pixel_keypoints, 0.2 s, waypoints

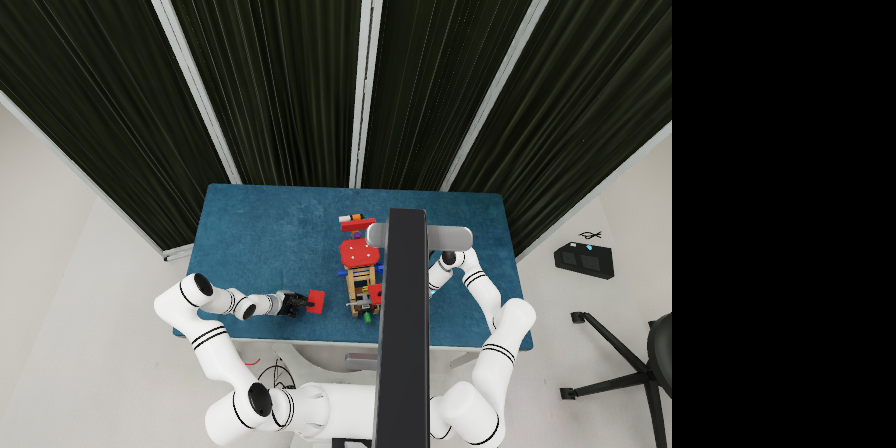R 141 242 1179, -93 -19 32, 7 75 65, 36, tips -9 74 133, -8 132 140, -15 90 84, -33 89 79, -52 94 76. L -79 266 1208, 97 17 15, -16 4 99, 36, tips -7 64 136, -5 122 143, 5 84 86, 23 85 82, 42 91 79. Camera 1268, 1 -48 -88

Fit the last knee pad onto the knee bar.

R580625500543608510543614490t500500500i500500500r500500500 L448615494484618476484620506i500500500m500500500r500500500
